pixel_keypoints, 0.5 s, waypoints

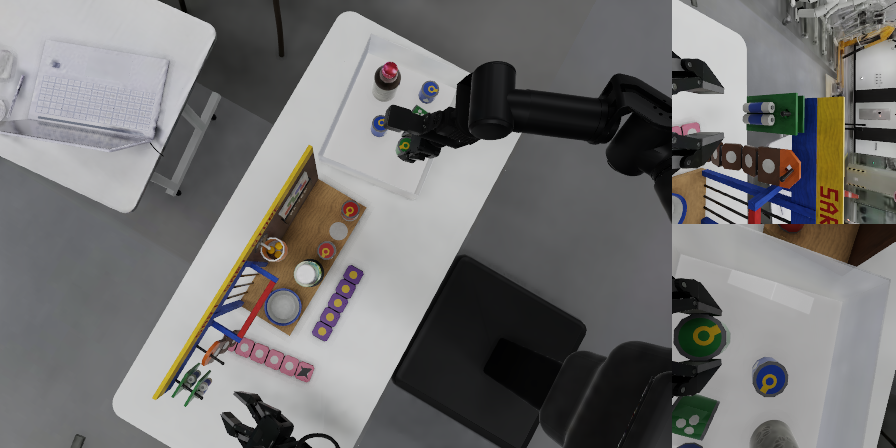R 172 -190 1099, -32 2 95, 20 -98 9, 44. L -200 362 895, -77 -41 49, 51 -86 7, 40. Camera 1151, 0 -9 -100

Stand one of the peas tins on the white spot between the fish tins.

R561423378536457390534427388 L443830500409750500391794500
